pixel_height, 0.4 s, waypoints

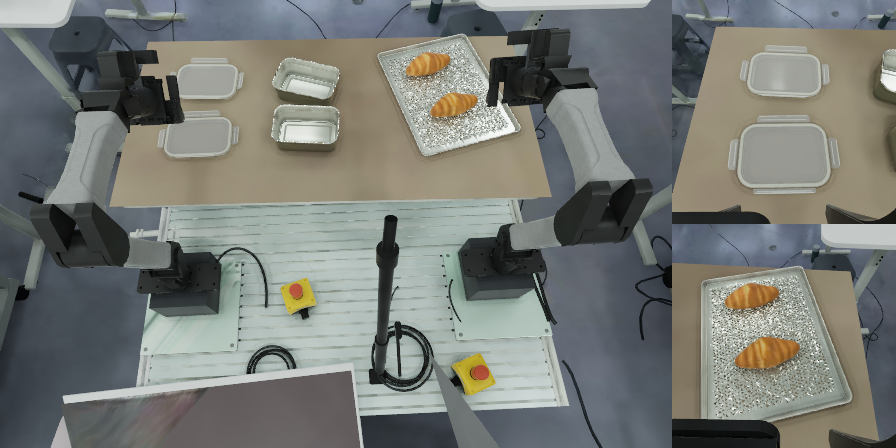R 387 760 653, -3 70 71, 100 -2 6, 73. L -414 770 616, -1 71 70, 100 -1 3, 74. Camera 979, -1 92 40, 100 1 0

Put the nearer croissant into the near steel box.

R502094212502477496500
